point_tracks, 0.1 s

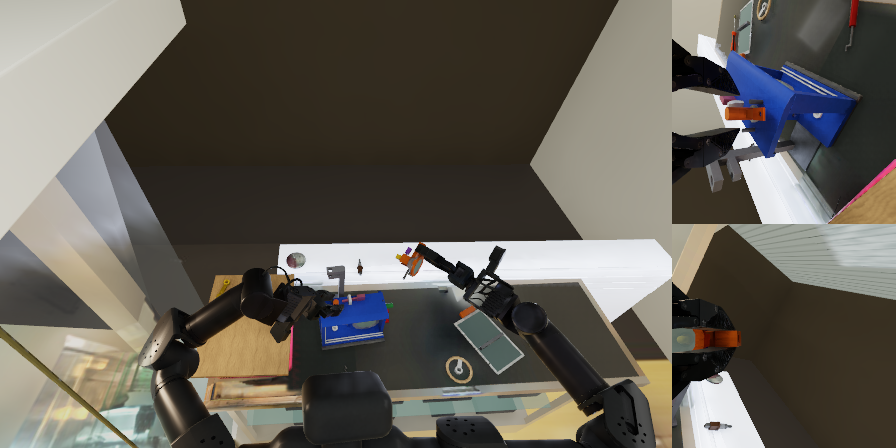R 260 81 1017, -70 -48 52, 37 38 85, 20. L -1 255 1080, 54 17 83, -62 -58 52, 42. Camera 1179, 2 -68 -73
0: (456.2, 272.4, 0.955)
1: (420.2, 248.4, 1.000)
2: (422.2, 252.4, 1.034)
10: (313.8, 303.6, 0.981)
11: (329.8, 296.0, 1.097)
12: (341.7, 309.5, 1.064)

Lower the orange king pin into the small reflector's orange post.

0: (456.1, 272.5, 0.955)
1: (420.6, 249.4, 1.009)
2: (421.7, 251.5, 1.026)
10: (314.5, 302.7, 0.986)
11: (330.4, 295.2, 1.101)
12: (342.2, 308.4, 1.069)
